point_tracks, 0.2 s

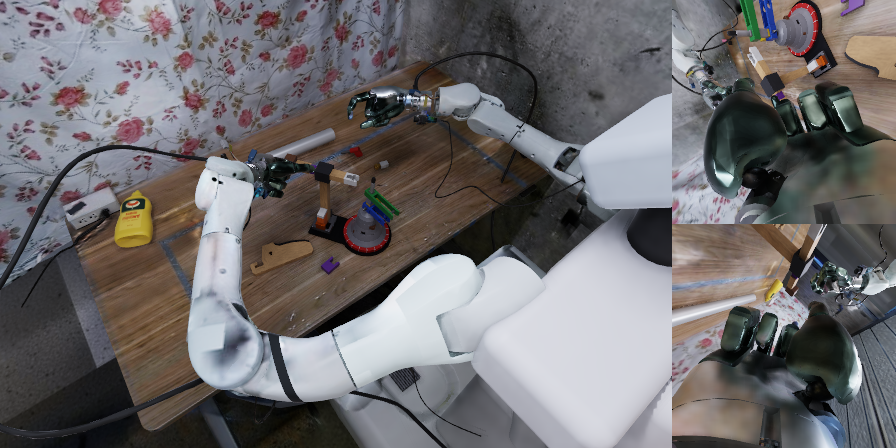R 55 -267 1059, -74 55 -38, 67 58 -46, 34, tips 41 -134 244, 42 -179 244, 37 -138 147, 59 -137 142, 72 -143 123. L -70 -129 986, 89 9 46, -45 -9 89, 39, tips -35 147 232, -33 197 230, -9 153 138, 12 156 132, 27 165 118. Camera 1002, 0 -59 -81
0: (389.4, 100.9, 1.106)
1: (350.1, 116.2, 1.072)
2: (364.7, 125.9, 1.047)
3: (0.041, -0.134, 0.244)
4: (0.042, -0.179, 0.244)
5: (0.037, -0.138, 0.147)
6: (0.059, -0.137, 0.142)
7: (0.072, -0.143, 0.123)
10: (258.7, 162.4, 0.931)
11: (302.4, 170.8, 1.012)
12: (311.9, 170.1, 0.960)
13: (-0.035, 0.147, 0.232)
14: (-0.033, 0.197, 0.230)
15: (-0.009, 0.153, 0.138)
16: (0.012, 0.156, 0.132)
17: (0.027, 0.165, 0.118)

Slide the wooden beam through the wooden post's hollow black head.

0: (389.3, 100.9, 1.106)
1: (349.8, 116.1, 1.072)
2: (364.9, 126.1, 1.046)
3: (0.041, -0.135, 0.244)
10: (265.9, 149.4, 0.923)
11: (307.1, 164.9, 1.008)
12: (316.6, 168.9, 0.954)
14: (-0.033, 0.196, 0.230)
